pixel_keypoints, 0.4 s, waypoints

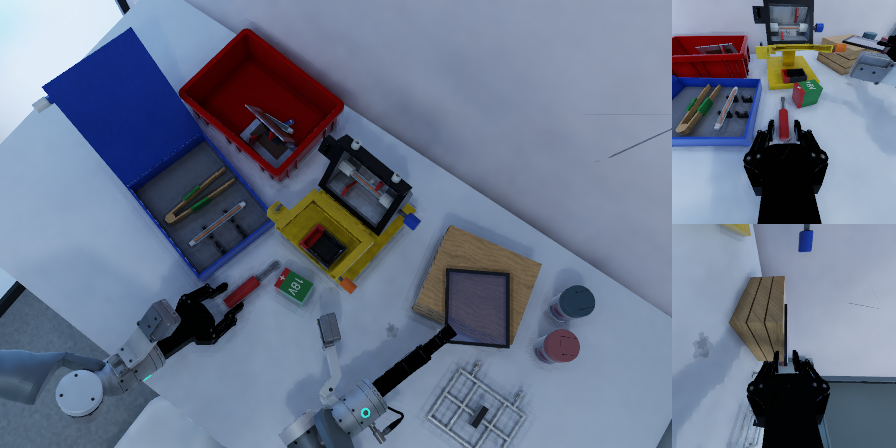R 168 171 940, 79 -56 24, 6 -33 -94, 25. L -177 124 1005, 72 -48 50, 65 73 -22, 36. Camera 1030, 0 -29 -96

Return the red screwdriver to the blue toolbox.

R554730503611661500617654505 L337673517406629517388594516
